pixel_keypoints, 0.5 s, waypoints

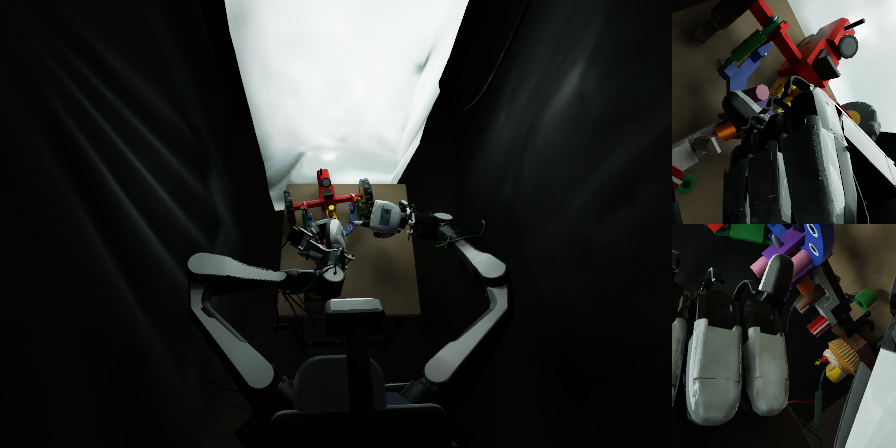R 93 9 1249, -56 62 55, 83 42 38, 65, tips 47 118 64, 48 28 72, 27 74 -2, 39 71 -18, 48 69 -36. L -82 51 1137, -47 23 85, 45 -77 45, 37, tips 32 -111 65, 36 -39 73, 25 -74 9, 40 -72 -4, 57 -69 -15. Camera 1163, 1 -49 -87

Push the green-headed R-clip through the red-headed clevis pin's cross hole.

done
